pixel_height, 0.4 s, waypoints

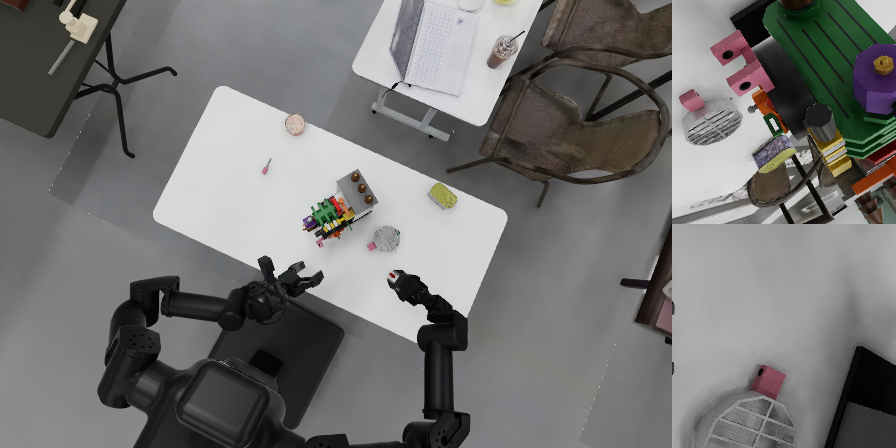R 200 1297 -59, -47 80 38, 59 -3 80, 27. L -64 1227 -20, 75 40 53, 59 -76 -27, 102. Camera 1383, 0 100 10, 100 0 0

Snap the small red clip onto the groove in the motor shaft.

R401282073489495491499 L316267157500500500499
